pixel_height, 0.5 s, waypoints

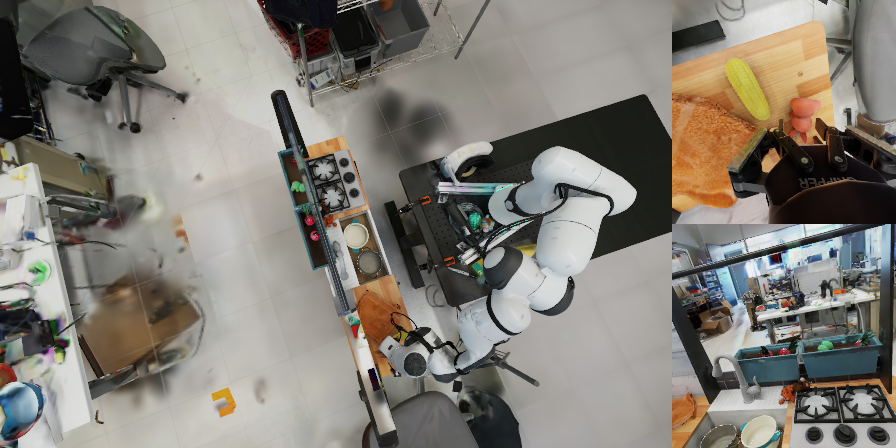R 234 1222 -373, -4 98 -22, 2 -22 -98, 60. Camera 1360, 0 99 16, 100 0 0

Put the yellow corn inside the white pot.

R396353203500494500501
